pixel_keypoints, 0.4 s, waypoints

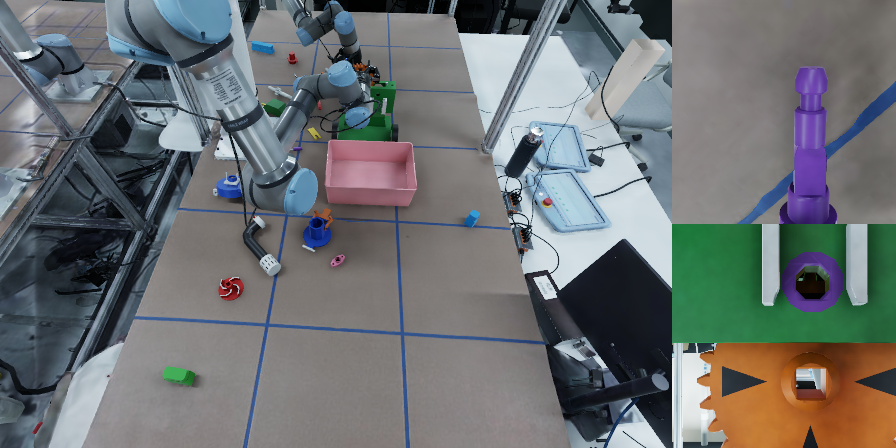R 90 -579 1254, 7 -82 57, -100 -7 3, 53. L 113 -710 1669, 27 34 90, -65 -62 43, 14. Camera 1012, 0 -57 -82

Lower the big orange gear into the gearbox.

R523298513529270514520269512 L518252500522279498525282502
